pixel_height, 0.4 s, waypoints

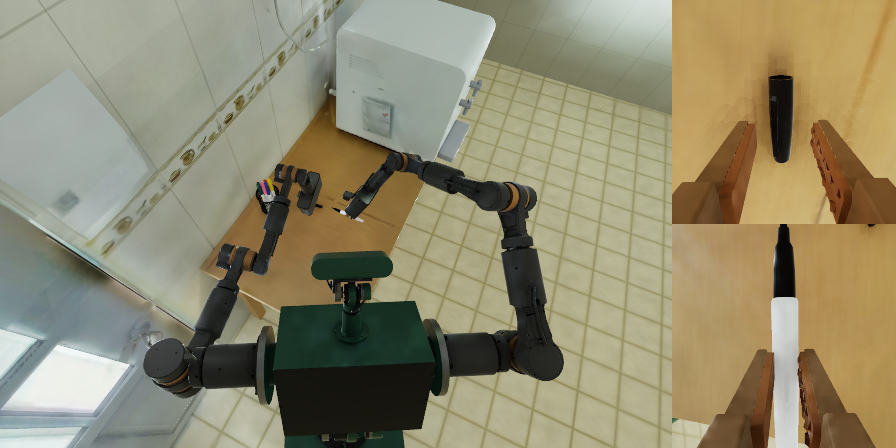R 56 1021 625, -41 91 -6, 44 25 86, 10. L -78 1166 761, 8 96 27, 29 -28 91, 24. Camera 1204, 1 87 49, 100 -1 0

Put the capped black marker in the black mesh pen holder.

R349214181499499500490 L315204023500502500499
